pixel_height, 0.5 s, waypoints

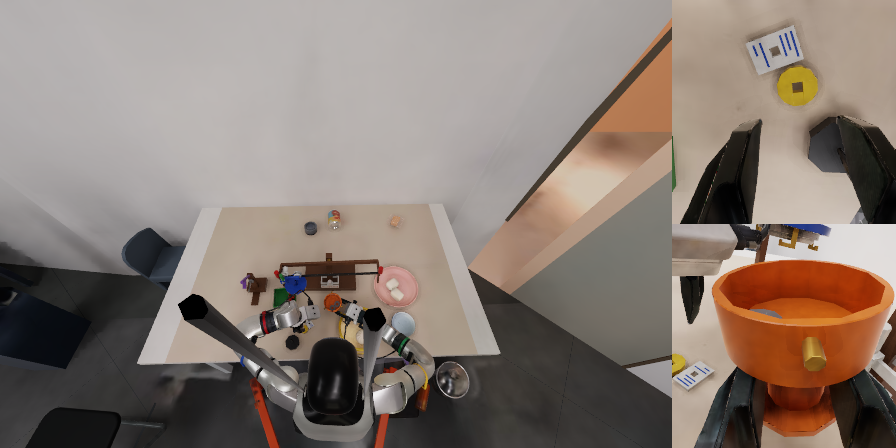R -11 963 375, -88 8 46, 43 -26 87, 32. L -136 1016 309, 10 99 3, 29 0 -96, 43. Camera 1077, 0 78 63, 100 0 0

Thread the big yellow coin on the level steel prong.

R334304114500500500468 L303327047501515500501
